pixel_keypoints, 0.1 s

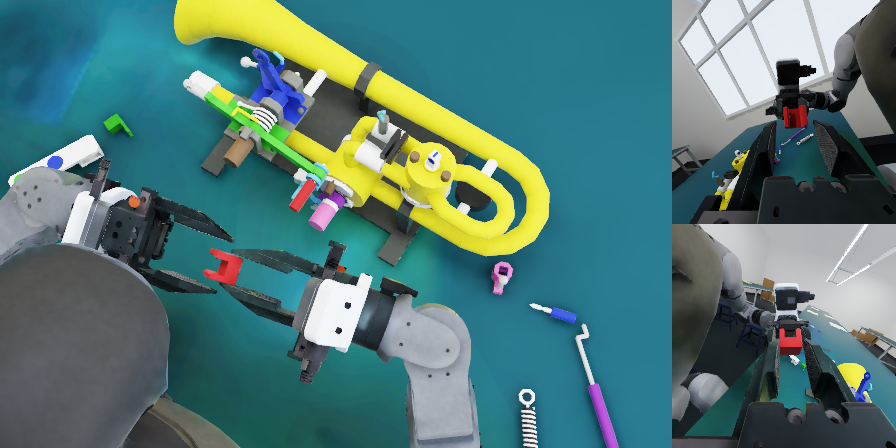R -82 41 726, -94 -34 6, 34 -94 0, 24. L -107 34 736, 89 32 -32, -33 94 2, 41. Camera 949, 0 -36 -93

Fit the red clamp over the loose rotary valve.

R537646500398594500408552500 L263495501371584500381541501
